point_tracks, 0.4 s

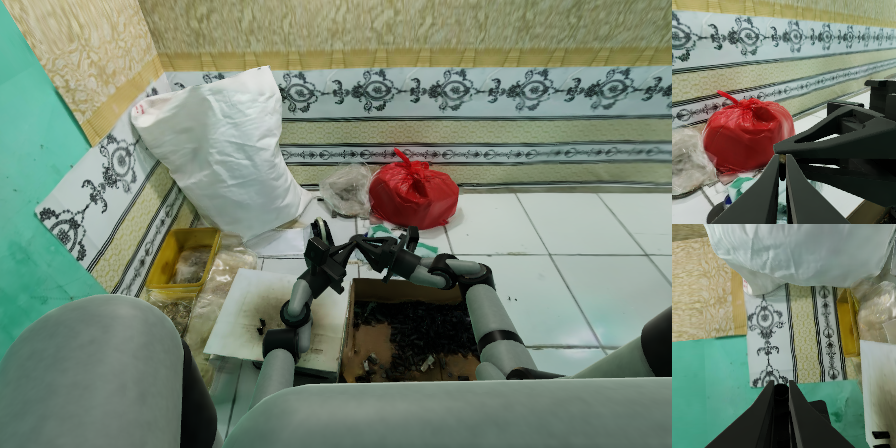R 54 42 742, -85 -40 35, -8 76 65, 9. L 32 50 728, 68 -61 41, 73 52 -45, 4. Base. Camera 818, -1 -70 -71
0: (410.0, 266.4, 0.699)
1: (361.2, 237.9, 0.732)
2: (359.5, 247.2, 0.751)
10: (311.5, 284.0, 0.679)
11: (354.7, 249.8, 0.722)
12: (346.4, 243.7, 0.733)
base: (0.000, 0.000, 0.000)

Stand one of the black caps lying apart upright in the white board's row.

0: (409.9, 266.5, 0.699)
1: (361.7, 234.7, 0.726)
2: (358.8, 250.2, 0.757)
10: (311.7, 284.6, 0.680)
11: (354.3, 250.1, 0.724)
12: (347.1, 244.8, 0.733)
